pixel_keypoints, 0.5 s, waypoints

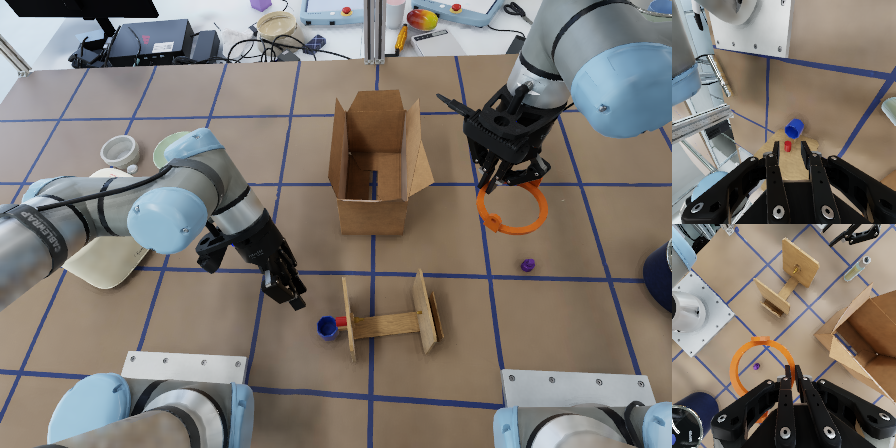R 252 -67 621, -2 57 82, -68 -61 41, 11. L -67 129 677, 44 77 46, -3 -50 86, 36. Camera 775, -8 -49 -87

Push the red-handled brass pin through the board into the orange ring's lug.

R592458429576536445569521440 L427533500464593496462621503
